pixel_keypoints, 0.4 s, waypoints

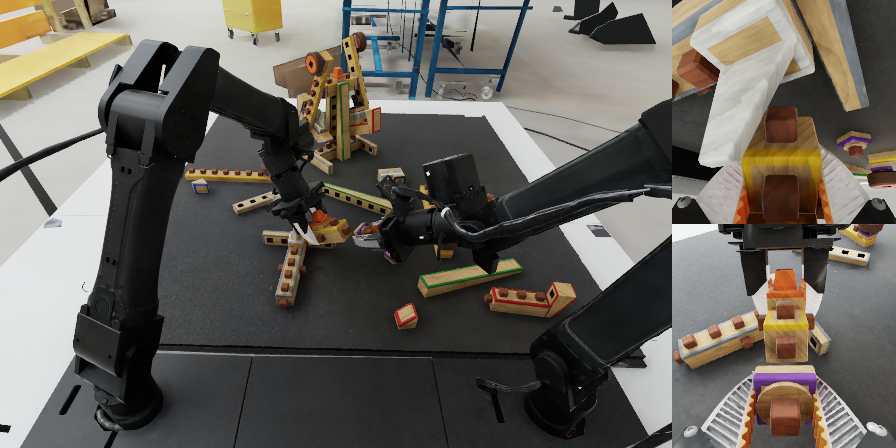R 56 18 648, -73 11 68, 54 -52 66, 31. L -36 17 725, 44 83 34, 53 -55 64, 31. Camera 557, 1 -77 -64

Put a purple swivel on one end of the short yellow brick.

R591503500525521505535503493 L455437499488507494478523505
